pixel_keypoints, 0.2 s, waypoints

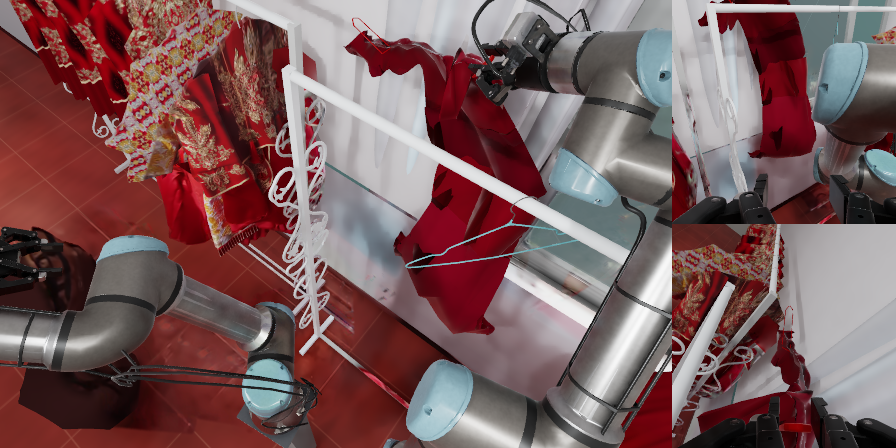R 243 -271 710, -34 -36 87, 50 -85 -15, 29. L -554 71 855, 85 3 53, 30 80 -52, 54. Camera 2360, 0 -55 -83

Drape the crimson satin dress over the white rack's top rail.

R696255476639259476645242481 L142566496214589493216537497
